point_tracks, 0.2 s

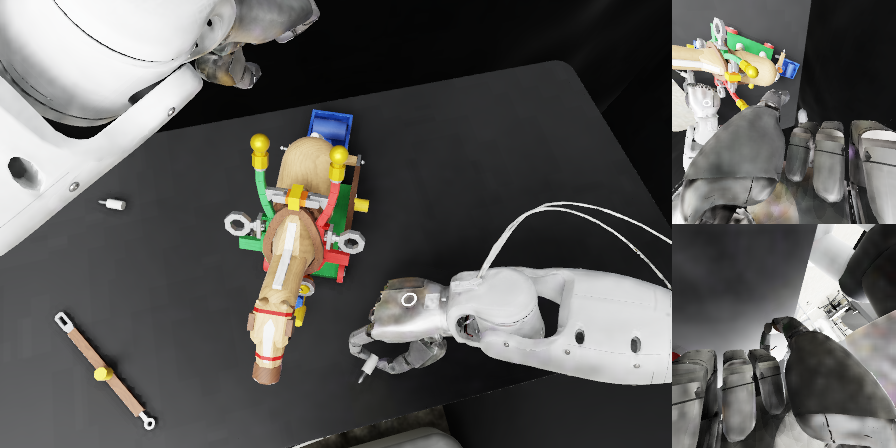R 55 203 648, -27 69 67, 83 52 -20, 12, tips -37 -90 190, -35 -108 191, -18 -80 94, 2 -81 88, 23 -81 82. L -69 -167 422, -20 -5 98, 60 -80 8, 32, tips -41 80 195, -40 120 196, -17 77 97, 3 78 91, 24 78 85. Camera 727, 0 -34 -94
0: (403.5, 316.9, 0.567)
1: (364.0, 354.5, 0.651)
2: (382.1, 367.0, 0.645)
3: (-0.037, -0.090, 0.190)
4: (-0.035, -0.108, 0.191)
5: (-0.018, -0.080, 0.094)
6: (0.002, -0.081, 0.088)
7: (0.023, -0.081, 0.082)
10: (272.1, -6.2, 0.304)
11: (281.5, 30.9, 0.424)
12: (248.6, 72.1, 0.420)
13: (-0.041, 0.080, 0.195)
14: (-0.040, 0.120, 0.196)
15: (-0.017, 0.077, 0.097)
16: (0.003, 0.078, 0.091)
17: (0.024, 0.078, 0.085)

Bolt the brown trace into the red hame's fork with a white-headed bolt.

0: (404.7, 315.1, 0.564)
1: (368.0, 355.1, 0.647)
2: (379.4, 363.0, 0.643)
10: (272.2, -6.0, 0.305)
11: (281.8, 30.7, 0.424)
12: (248.6, 72.4, 0.420)
14: (-0.040, 0.119, 0.195)
